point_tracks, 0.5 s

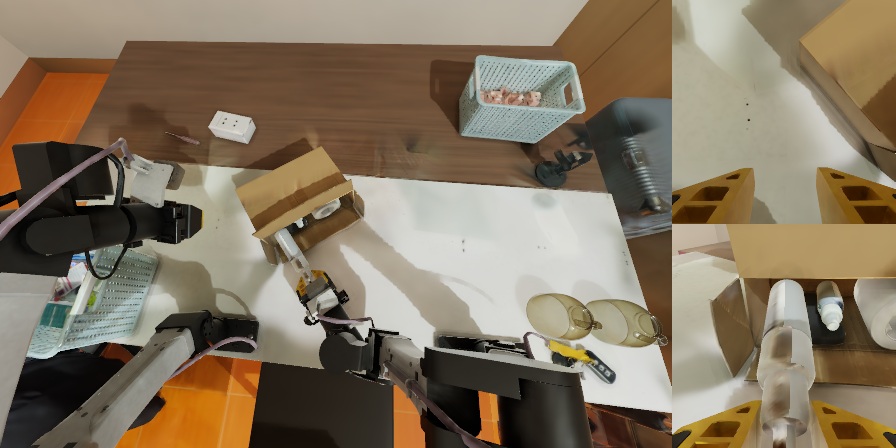R -62 125 535, -55 -70 46, 83 -54 15, 22. L -293 -17 459, 10 -14 99, 99 13 -8, 31. Camera 611, -4 -32 -95
0: (338.0, 325.3, 0.480)
1: (301.4, 283.5, 0.532)
2: (316.8, 273.0, 0.539)
10: (126.9, 223.5, 0.341)
11: (199.1, 217.0, 0.457)
12: (174.9, 213.6, 0.461)

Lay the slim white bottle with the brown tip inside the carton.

0: (315.3, 284.0, 0.520)
1: (285.9, 248.7, 0.577)
2: (295.8, 242.0, 0.581)
10: (126.9, 223.5, 0.341)
11: (199.1, 216.9, 0.457)
12: (175.0, 213.5, 0.461)
